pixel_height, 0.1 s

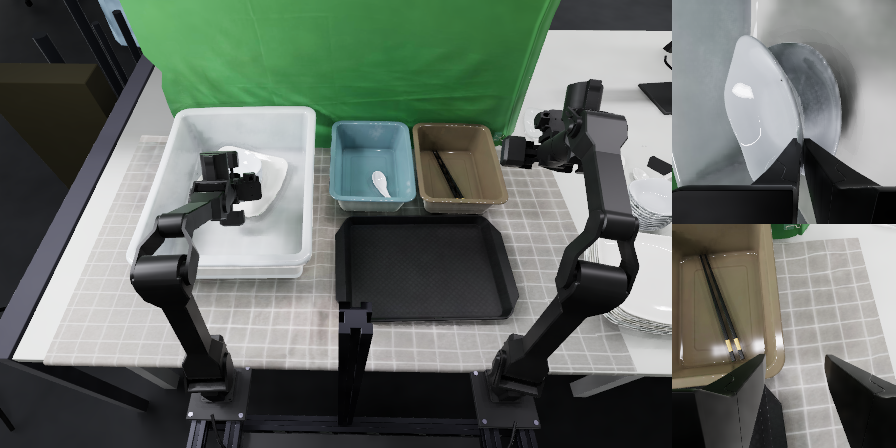R 445 631 599, 9 85 52, 99 -1 -15, 38. L -274 777 665, -5 62 78, 3 78 -62, 1. Camera 863, 0 82 57, 100 0 0

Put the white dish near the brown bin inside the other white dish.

R534163232500500500501 L235185079500501500499
